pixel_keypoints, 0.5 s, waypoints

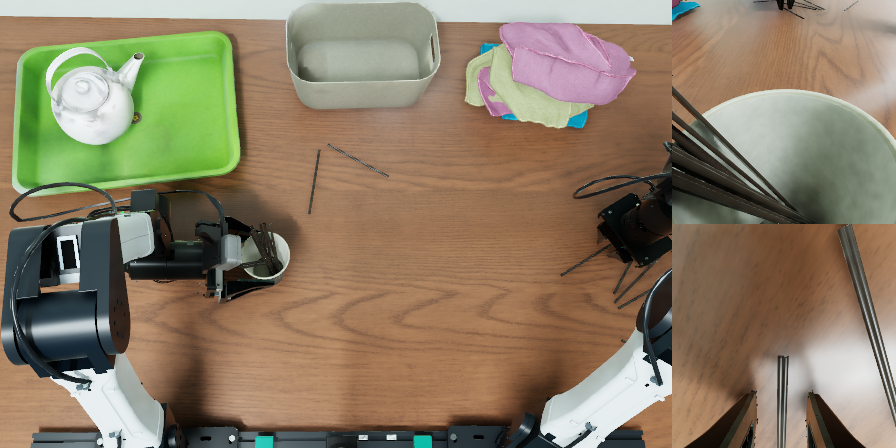R 453 36 946, -4 33 94, 51 82 -27, 21. L -108 56 866, 96 2 27, 7 94 -32, 66. Camera 904, 3 -33 -94

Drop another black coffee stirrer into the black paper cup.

R818490478772519478780534484 L349554500430594501429517499
